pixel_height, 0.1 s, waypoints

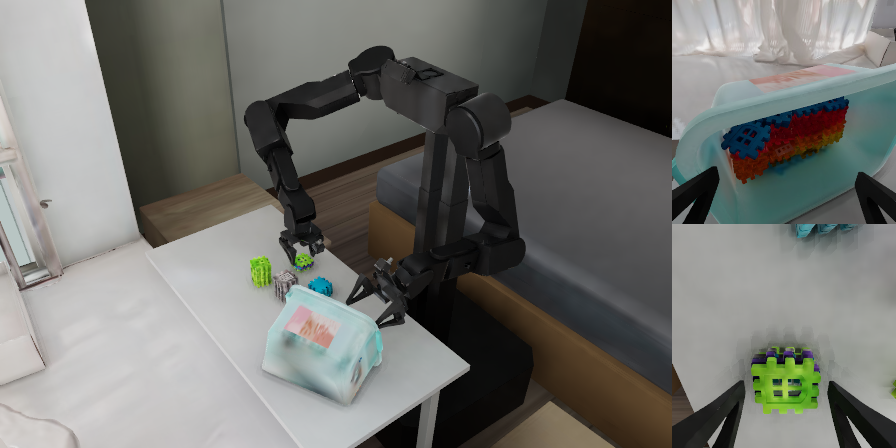R -98 1046 1360, 1 100 -1, -82 0 -57, 66. L 62 942 1013, -78 33 -53, -55 2 83, 99. Camera 1081, 0 56 83, 100 0 0

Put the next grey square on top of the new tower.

R301251064500501500504 L363313139500500500500
